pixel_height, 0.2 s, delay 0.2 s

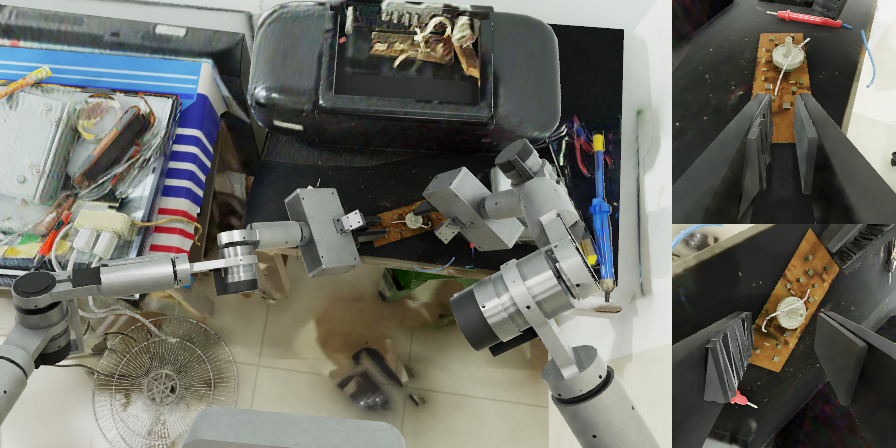R 171 1094 360, -39 90 19, -71 -42 56, 44. L 68 1124 351, 75 62 24, 31 0 -95, 15. Camera 1155, 0 95 30, 100 0 0

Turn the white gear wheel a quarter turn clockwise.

R425216059496480481498 L374228026500500500497
